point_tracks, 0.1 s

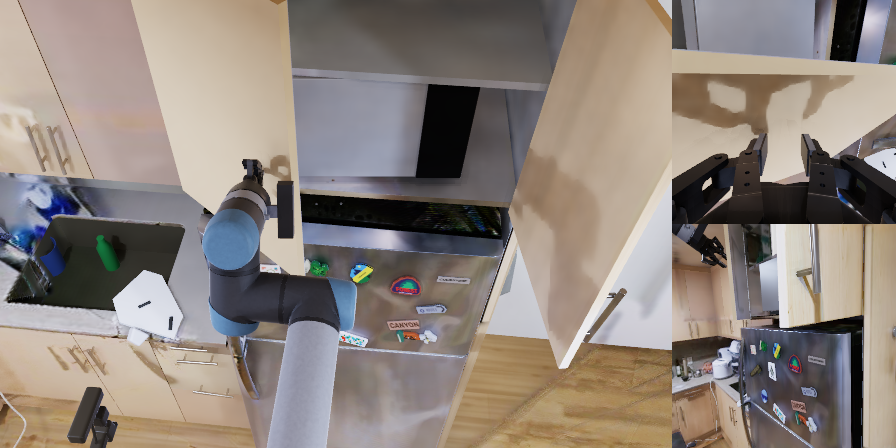R -143 -72 1136, 2 -34 94, -1 94 34, 32. Camera 1336, 0 -64 -77
0: (247.7, 204.9, 1.024)
1: (257.2, 170.7, 1.128)
2: (258.2, 197.9, 1.145)

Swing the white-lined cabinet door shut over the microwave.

0: (290.9, 172.8, 1.072)
1: (298.3, 143.0, 1.176)
2: (298.2, 169.4, 1.194)
